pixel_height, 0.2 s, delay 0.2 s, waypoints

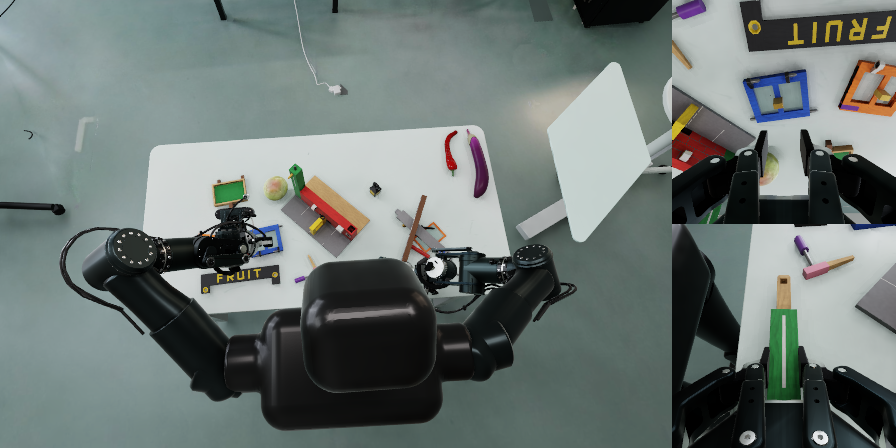R 79 1184 200, -71 71 -4, -5 0 100, 28. L -244 1061 300, -3 95 32, -100 -1 -7, 32. Camera 1214, -1 95 31, 100 1 0

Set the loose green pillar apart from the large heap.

R365284028501501500472 L253242153500500500499
